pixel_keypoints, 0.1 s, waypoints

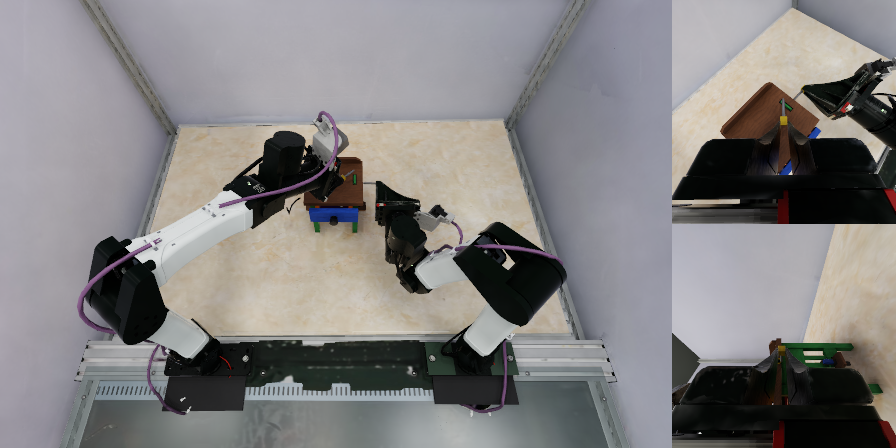R 113 -91 835, 7 -86 50, 5 50 86, 10. L 6 -106 785, 70 -32 63, 64 66 -38, 10. Camera 862, -3 -48 -88

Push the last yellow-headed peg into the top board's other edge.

R546508498545440501544447490 L463451500505435502500427497
